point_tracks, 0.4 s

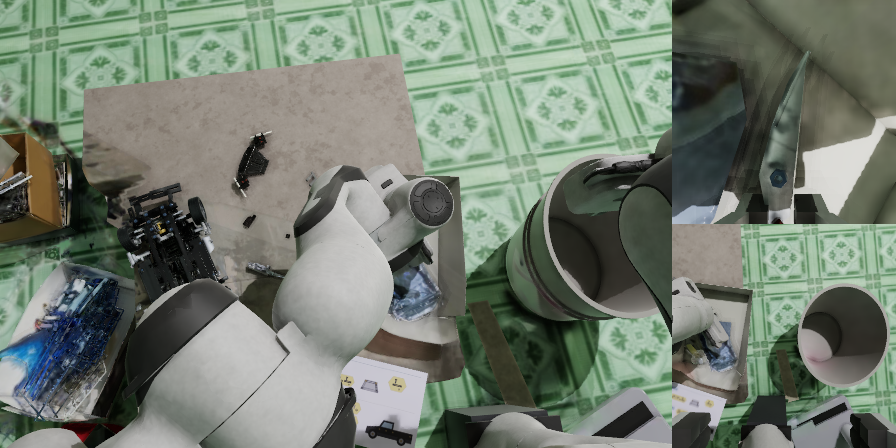R 342 -24 582, 1 28 96, 100 -9 1, 78. L 99 -8 1012, -14 8 99, -54 -84 -1, 13. Camera 989, 0 -29 -96
0: (709.1, 160.7, 0.467)
1: (594.4, 206.8, 0.582)
2: (679.4, 199.3, 0.583)
10: (402.0, 213.9, 0.893)
11: (381.4, 213.1, 1.012)
12: (390.2, 227.0, 1.012)

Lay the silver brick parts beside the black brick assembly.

0: (709.0, 160.6, 0.467)
1: (594.4, 206.7, 0.582)
2: (679.3, 199.2, 0.583)
10: (402.9, 212.0, 0.886)
11: (380.1, 208.3, 1.004)
12: (392.9, 228.4, 1.004)
